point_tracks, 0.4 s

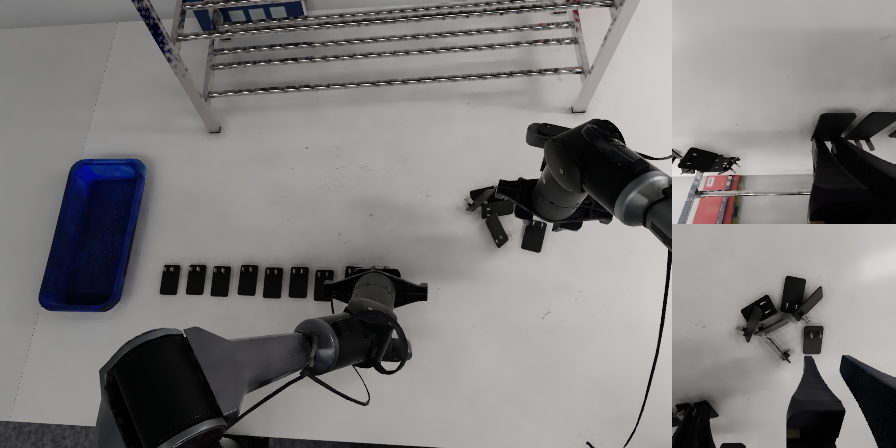R 294 -8 777, 15 31 94, 94 26 -23, 33. L 66 79 833, 15 -22 96, -99 -1 15, 15. Camera 823, -14 -39 -91
0: (562.4, 186.6, 0.664)
1: (522.9, 213.5, 0.783)
2: (561.2, 222.9, 0.770)
10: (372.3, 303.7, 0.717)
11: (367.7, 275.2, 0.836)
12: (390.3, 275.9, 0.831)

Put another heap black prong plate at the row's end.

0: (563.9, 183.4, 0.679)
1: (527.5, 210.3, 0.797)
2: (561.0, 218.5, 0.786)
10: (372.3, 302.7, 0.716)
11: (363.6, 274.7, 0.836)
12: (394.6, 275.6, 0.829)
